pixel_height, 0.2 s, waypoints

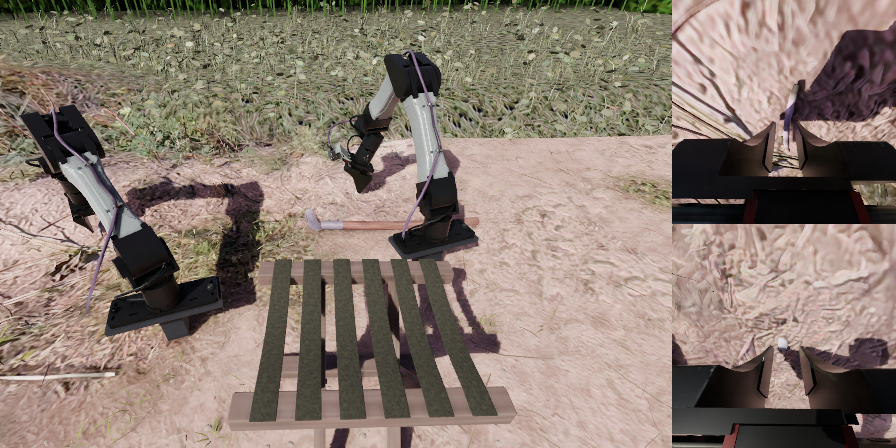R 74 595 1030, -43 90 -1, -7 -2 100, 41. L -726 612 828, -21 93 30, 84 1 55, 31. Camera 623, 0 59 81, 100 0 0

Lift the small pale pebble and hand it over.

R358194006493499498501 L097224016500500500509
